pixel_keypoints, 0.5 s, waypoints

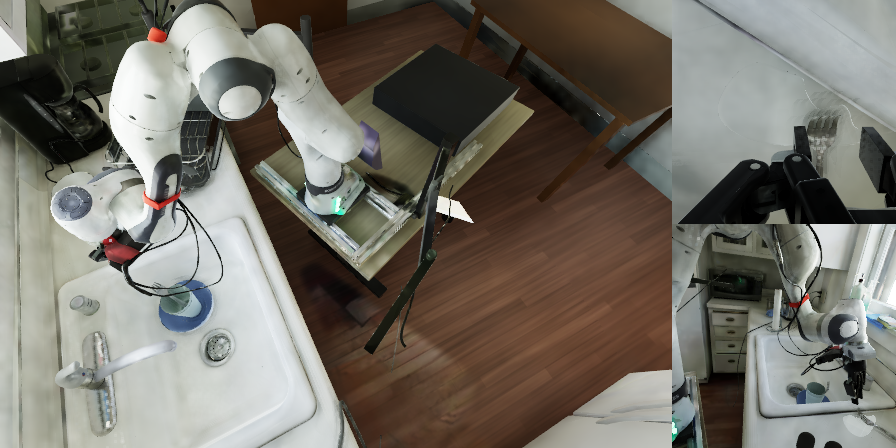R -618 64 915, -32 30 90, -47 77 -43, 37. Camera 904, 0 -48 -87

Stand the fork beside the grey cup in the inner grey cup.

R269515516291519516275547512
